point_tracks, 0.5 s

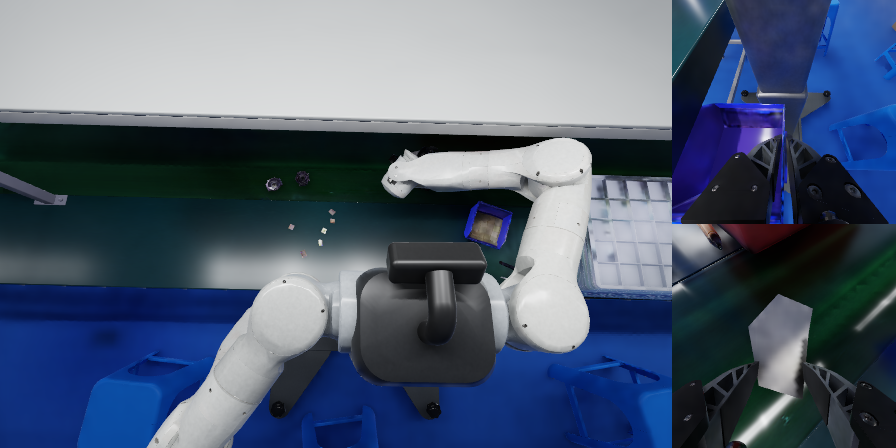R 237 -160 1059, 29 -18 94, 75 65 -11, 50. L -40 306 1040, 58 23 78, -2 96 -27, 3. Camera 1030, 1 -26 -96
0: (408.2, 174.9, 0.946)
1: (402.8, 166.3, 1.063)
2: (420.1, 180.4, 1.055)
10: (297.2, 323.0, 0.946)
11: (323.1, 326.9, 1.037)
12: (323.3, 319.0, 1.043)

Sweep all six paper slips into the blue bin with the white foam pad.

0: (415.2, 174.3, 0.967)
1: (396.4, 160.1, 1.069)
2: (412.5, 166.9, 1.082)
10: (297.1, 322.9, 0.946)
11: (323.1, 326.3, 1.037)
12: (323.3, 319.5, 1.043)
